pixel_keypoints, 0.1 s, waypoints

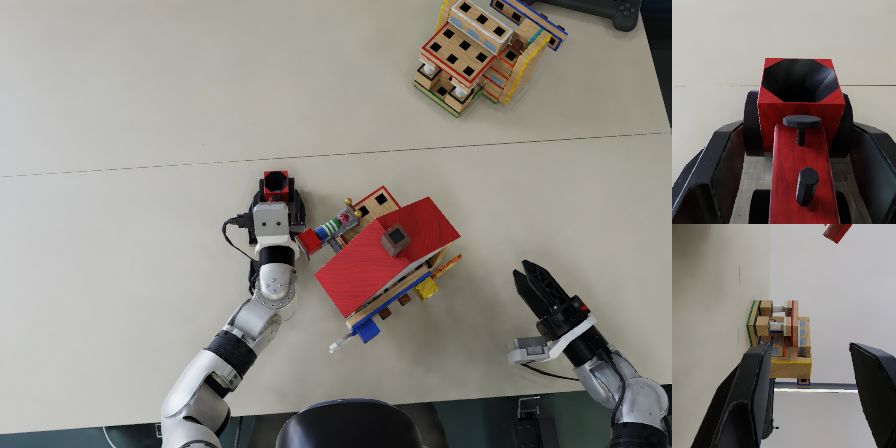R 255 66 856, -57 -77 27, -1 -33 -94, 44. L -91 -42 986, -4 -83 55, 100 -5 1, 54. Camera 950, 0 -31 -95

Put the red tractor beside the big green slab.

R746681500681581500693563500 L431551470452448471413451472
